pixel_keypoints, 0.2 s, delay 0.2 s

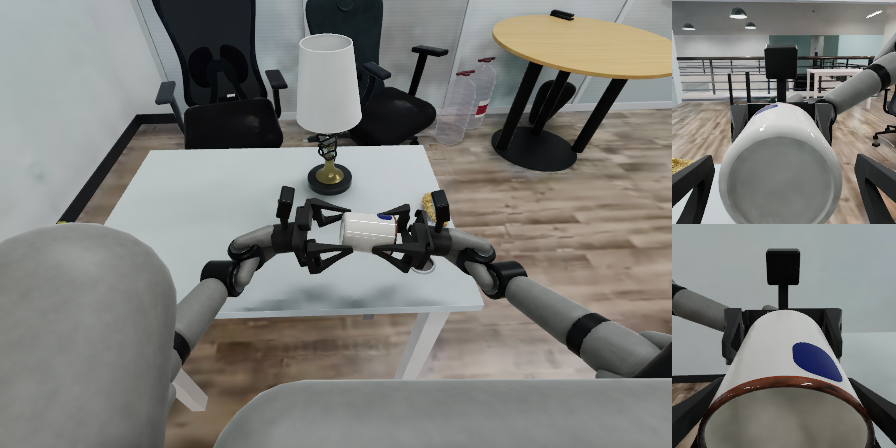R 77 18 622, -99 -12 -11, 1 -72 69, 75. L 19 12 613, 98 -12 -14, -1 72 -69, 90. Base. Camera 625, 0 -69 -72

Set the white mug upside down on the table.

R601525500542531524540499478 L456523503519547503518481503 B500500500
